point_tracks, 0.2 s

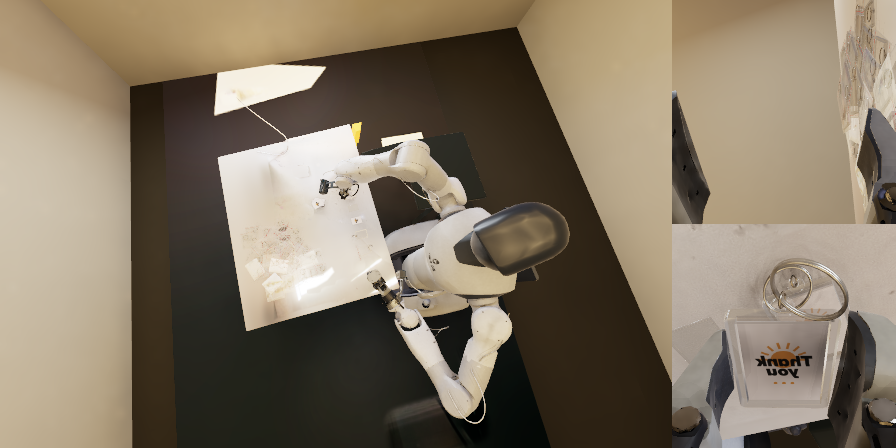R 42 -155 1320, 0 23 97, 14 -96 22, 43. L 151 217 1140, -62 -76 18, 0 23 97, 69. Camera 1307, 0 -23 -97
0: (345.0, 185.1, 1.203)
1: (343.4, 199.6, 1.313)
2: (345.0, 188.1, 1.327)
10: (387.8, 294.7, 1.119)
11: (368.7, 273.2, 1.183)
12: (371.3, 272.4, 1.097)

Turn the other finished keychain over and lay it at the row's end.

0: (344.9, 179.3, 1.209)
1: (343.9, 192.8, 1.321)
2: (344.2, 184.3, 1.332)
10: (389.9, 300.4, 1.106)
11: (370.4, 278.4, 1.171)
12: (373.2, 278.0, 1.083)
